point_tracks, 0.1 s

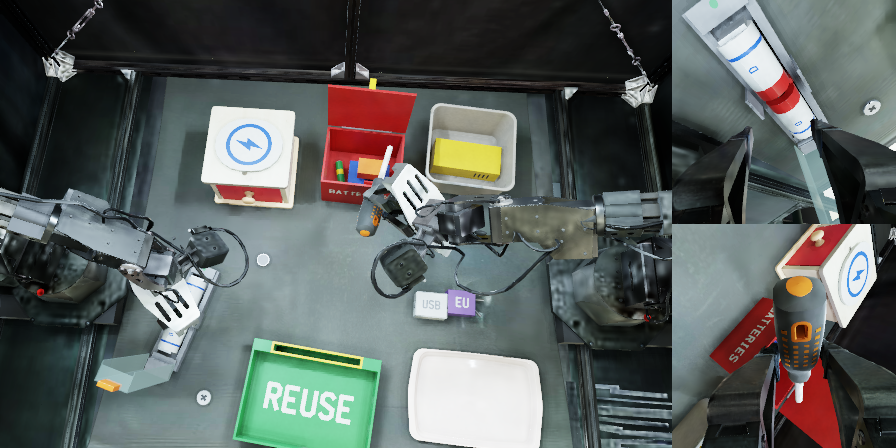R 61 -32 772, -61 -11 79, -56 -64 -52, 29. L -272 139 836, -7 47 88, 66 68 -32, 44. Camera 923, 1 -30 -95
0: (437.3, 209.7, 0.678)
1: (384.8, 213.8, 0.785)
2: (367.8, 192.0, 0.759)
10: (151.6, 281.5, 0.730)
11: (180.6, 323.7, 0.825)
12: (159.0, 294.9, 0.846)

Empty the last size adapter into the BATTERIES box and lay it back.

0: (437.5, 209.6, 0.678)
1: (382.6, 210.7, 0.781)
2: (370.4, 195.0, 0.763)
10: (150.8, 289.6, 0.724)
11: (183.1, 328.4, 0.822)
12: (156.0, 303.3, 0.838)
